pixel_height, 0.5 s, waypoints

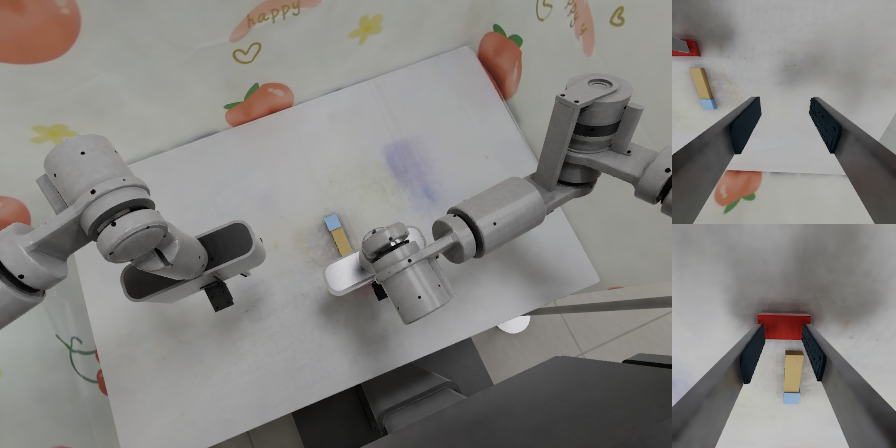R 59 797 99, 0 100 0, -90 0 -43, 38. L -174 670 77, 1 100 0, -92 1 -40, 50. Camera 833, 0 97 24, 100 0 0

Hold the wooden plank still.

R375291059507505503513 L228277163500500500499
